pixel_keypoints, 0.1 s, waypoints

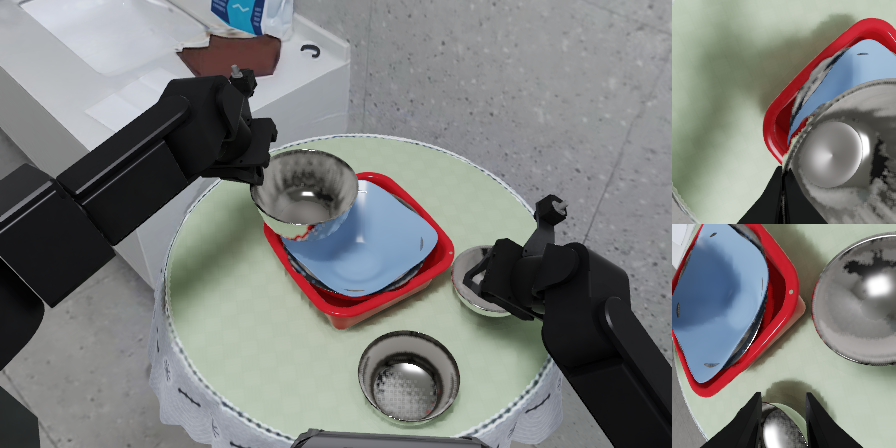R 180 74 797, -42 10 90, 83 44 34, 28. L -106 -63 859, 27 42 87, 96 -1 -29, 1. Camera 769, 1 -68 -74

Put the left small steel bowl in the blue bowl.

R701638479619635484654648485 L436378520472447518461447517
